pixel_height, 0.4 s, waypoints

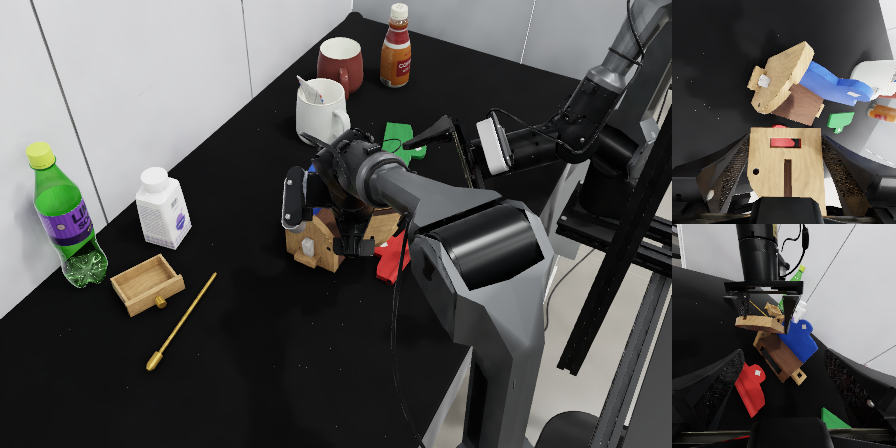R 125 652 727, -96 23 -13, -23 -45 87, 99. L 29 684 675, 7 88 47, 5 -47 88, 86. Camera 787, 0 72 70, 100 0 0

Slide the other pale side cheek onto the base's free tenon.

R414178133505501502501 L362200112504489480459
